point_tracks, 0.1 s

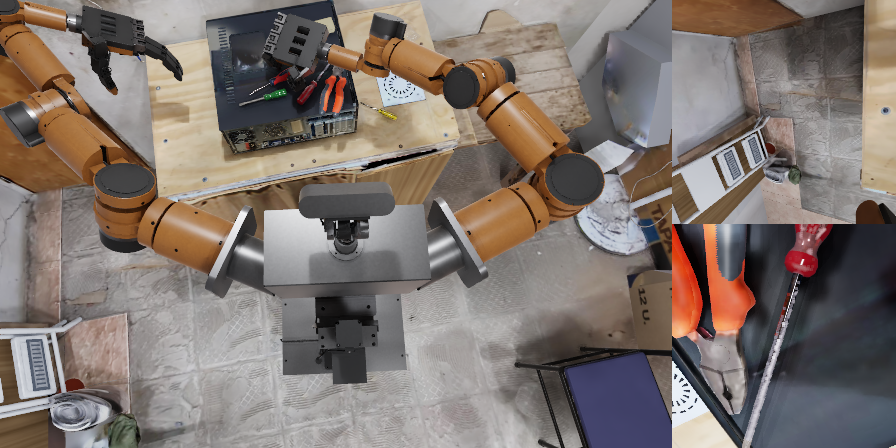R -151 -468 1246, -3 20 98, 52 84 -15, 48, tips -97 -75 148, -102 -124 154, -79 -142 151, -38 -90 42, -19 -109 35. L -592 -411 1176, -26 72 65, 52 -46 72, 151, tips -94 47 167, -182 206 117, -158 231 115, -36 90 44, -18 109 35. Camera 1280, -1 -27 -96
0: (282.8, 46.1, 1.128)
1: (281.0, 61.9, 1.251)
2: (292.1, 79.4, 1.240)
3: (-0.097, -0.075, 0.148)
4: (-0.102, -0.124, 0.154)
5: (-0.079, -0.142, 0.151)
6: (-0.038, -0.090, 0.042)
7: (-0.019, -0.109, 0.035)
10: (127.4, 39.2, 1.099)
11: (155.4, 75.4, 1.237)
12: (102.8, 87.8, 1.115)
13: (-0.094, 0.047, 0.167)
14: (-0.182, 0.206, 0.117)
15: (-0.158, 0.231, 0.115)
16: (-0.036, 0.090, 0.044)
17: (-0.018, 0.109, 0.035)

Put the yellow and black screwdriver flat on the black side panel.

0: (282.8, 46.1, 1.128)
1: (281.1, 62.0, 1.250)
2: (292.1, 79.3, 1.240)
4: (-0.103, -0.124, 0.154)
6: (-0.038, -0.091, 0.041)
10: (127.3, 39.2, 1.098)
11: (155.3, 75.4, 1.237)
12: (102.7, 87.9, 1.114)
13: (-0.093, 0.046, 0.167)
14: (-0.181, 0.206, 0.118)
17: (-0.019, 0.110, 0.035)
